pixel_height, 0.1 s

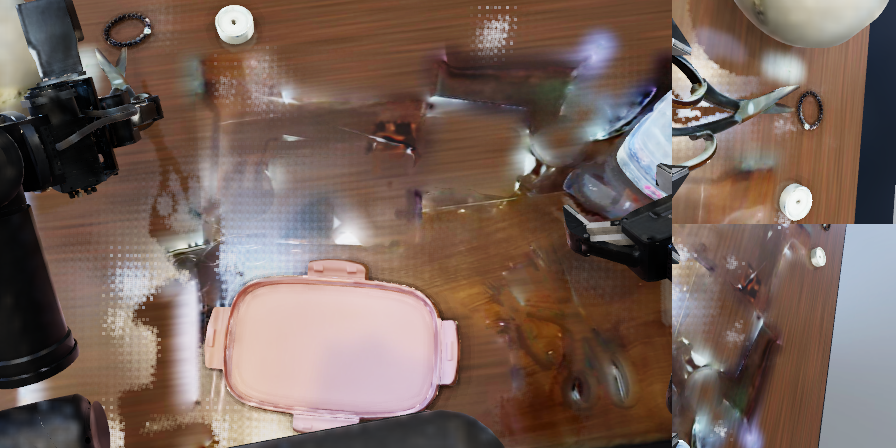R 272 663 270, -32 57 75, 92 -1 40, 107. L -289 699 388, -13 82 56, 98 0 22, 79. Camera 851, -3 94 33, 100 3 0

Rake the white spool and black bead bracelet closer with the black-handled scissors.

L110073184493494498473
